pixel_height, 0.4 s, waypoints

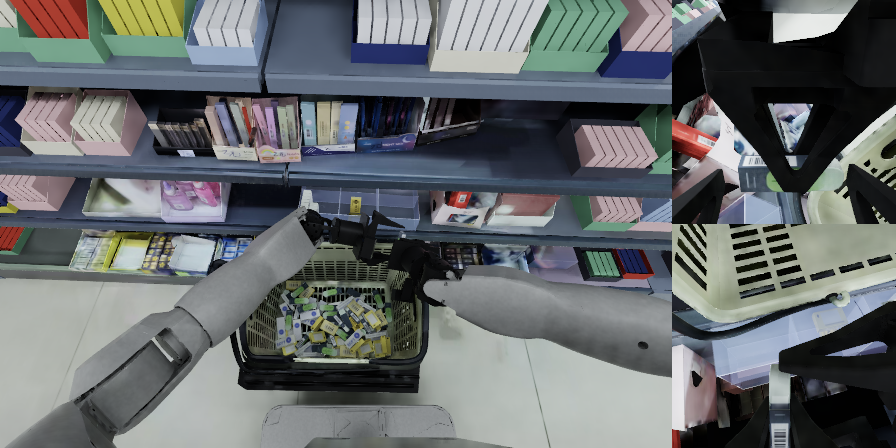R 155 706 351, -12 71 70, -97 -24 8, 11. L 144 705 359, 97 24 -8, -22 66 -72, 75. Base. Camera 1260, 0 87 50, 100 0 0

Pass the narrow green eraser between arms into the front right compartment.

R401245553500500500492 L393241562500501499502 B500500500
